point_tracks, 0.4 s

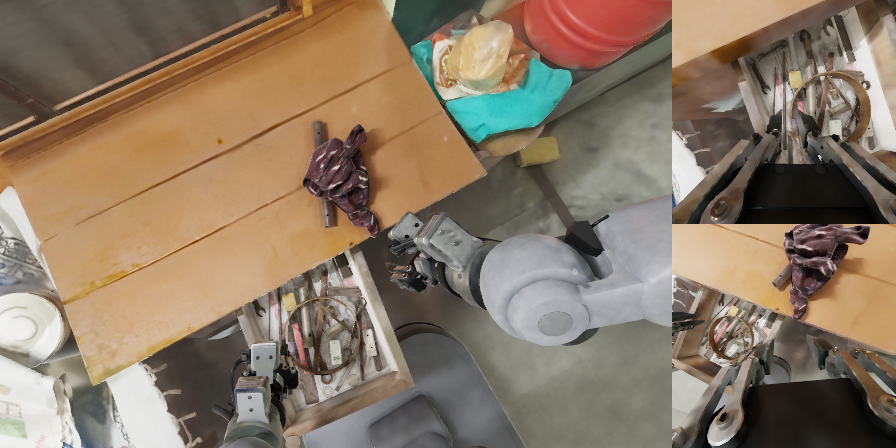R 102 47 648, -28 -3 96, 57 -81 14, 50. L -111 226 750, -2 -29 96, 100 -3 1, 21. Camera 751, 0 -17 -99
0: (436.0, 261.8, 0.533)
1: (386.1, 270.0, 0.643)
2: (409.3, 235.4, 0.653)
10: (268.8, 385.8, 0.635)
11: (288.5, 342.3, 0.750)
12: (267.2, 343.1, 0.750)

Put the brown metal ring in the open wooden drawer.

0: (436.0, 261.7, 0.533)
1: (386.0, 270.0, 0.643)
2: (409.4, 235.2, 0.653)
10: (222.3, 407.3, 0.522)
11: (260.9, 354.0, 0.638)
12: (222.9, 355.4, 0.638)
